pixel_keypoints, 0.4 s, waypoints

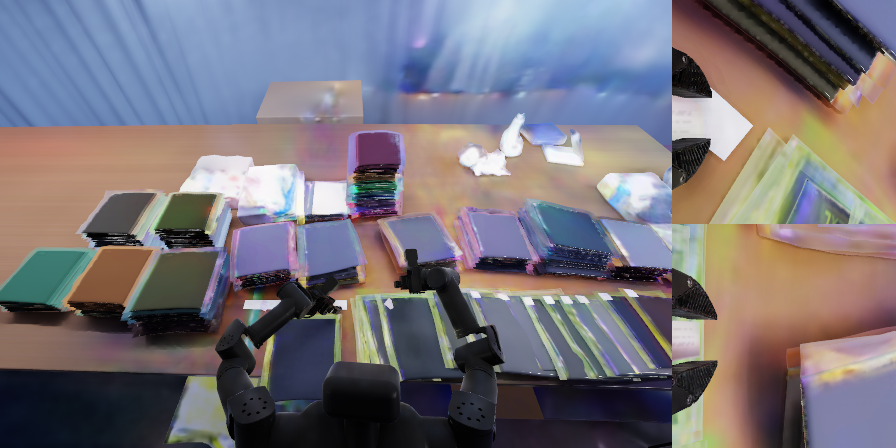R 299 272 1322, -2 27 96, 100 -4 3, 36. L -2 372 1346, 44 30 85, 64 56 -53, 36. Camera 1266, -3 -67 -74

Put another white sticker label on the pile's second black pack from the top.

R599604485584595490592593490 L500608468515620468512609464
